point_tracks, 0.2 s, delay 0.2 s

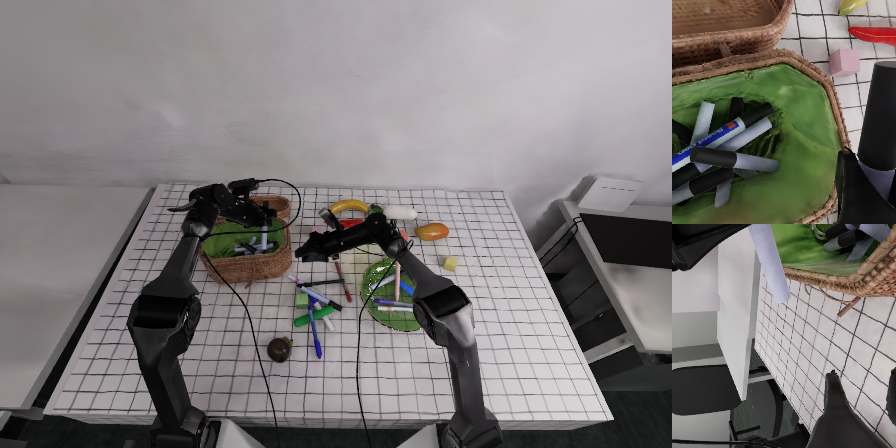R -90 84 850, -90 34 27, 42 46 79, 29. L -198 -6 880, 34 23 91, 94 -8 -33, 15. Camera 894, 3 -63 -78
0: (342.8, 240.4, 0.817)
1: (298.3, 251.5, 0.831)
2: (307.4, 258.3, 0.869)
10: (239.5, 210.5, 0.771)
11: (271.3, 221.4, 0.875)
12: (260.7, 222.3, 0.886)

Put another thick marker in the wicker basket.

0: (355.5, 241.5, 0.803)
1: (315.1, 255.7, 0.847)
2: (327.4, 264.4, 0.873)
10: (234.3, 208.2, 0.793)
11: (257.6, 223.1, 0.902)
12: (251.9, 221.0, 0.908)
